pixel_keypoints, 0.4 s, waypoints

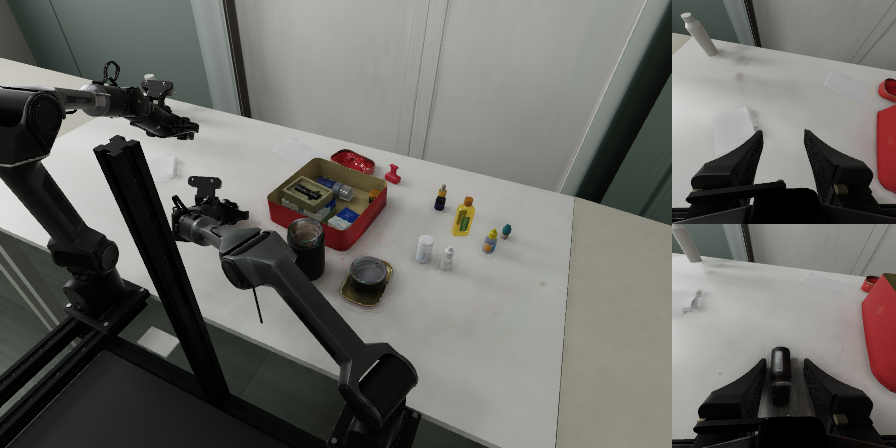R -287 -39 1074, 11 -17 98, 99 6 -10, 49. L -396 -230 1048, 12 7 99, 98 12 -13, 54. Camera 703, 0 -74 -67

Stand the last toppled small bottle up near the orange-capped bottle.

R370488500384478498393478503 L318342499359367499330362500
